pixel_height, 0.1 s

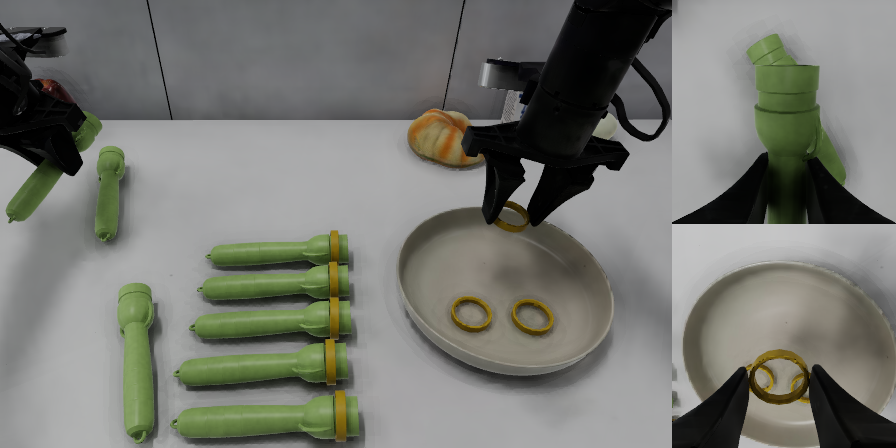R 175 335 383, -15 99 -3, 99 15 7, 38. L -297 353 474, 20 96 19, 95 -14 -29, 19. Camera 429, 1 68 73, 100 -1 0

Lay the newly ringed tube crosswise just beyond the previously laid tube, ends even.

R490195110499501517486 L088157088511522491487
